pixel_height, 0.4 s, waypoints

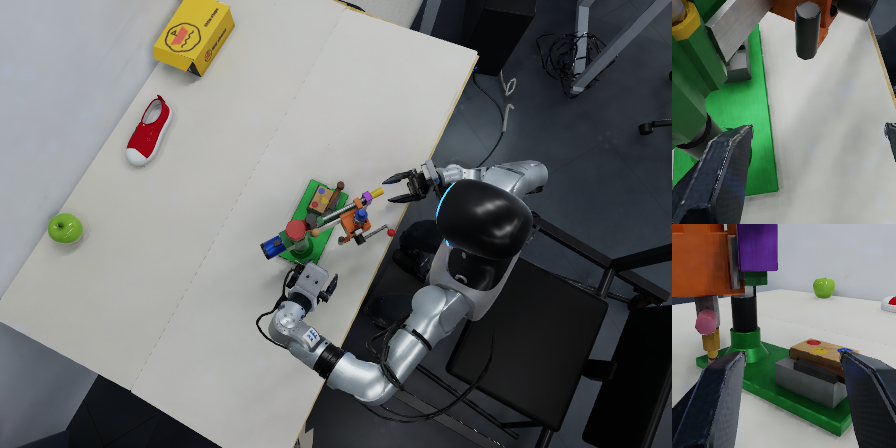R 132 1052 341, -94 -21 -28, -29 2 96, 40. L -28 988 139, 40 59 70, 85 5 -53, 58. Camera 1159, 0 97 24, 100 0 0

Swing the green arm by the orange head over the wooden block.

R390191108500500500501 L331258152552497466501
